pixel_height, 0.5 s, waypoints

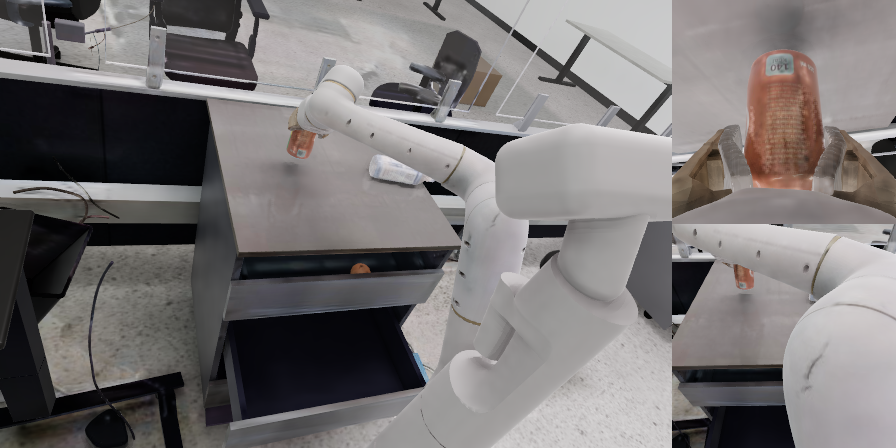R 91 575 1019, -10 73 68, -99 -5 -9, 65. Camera 700, 19 64 75, 96 -29 0

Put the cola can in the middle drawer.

R332165130451538528459
